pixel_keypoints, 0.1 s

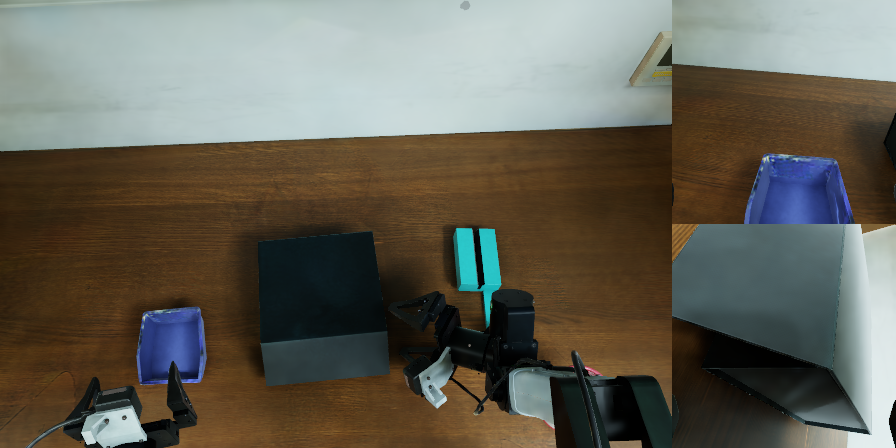R 107 174 896, -83 -14 54, -24 -79 -56, 103. L -277 214 763, -18 -78 60, 98 -18 5, 103. Camera 941, -1 -47 -88

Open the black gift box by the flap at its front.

R635687498569697496556621494
